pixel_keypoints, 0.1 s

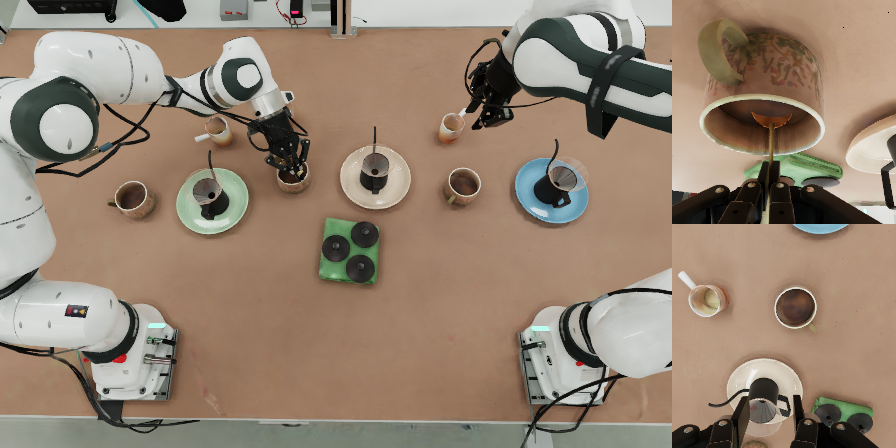R 296 -228 856, -16 38 91, 18 92 -35, 40. L -99 -128 1071, 37 83 42, 87 -47 17, 6. Camera 1041, -1 -35 -94

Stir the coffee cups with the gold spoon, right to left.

R668282501633326499641357502 L443358506465417506460421508
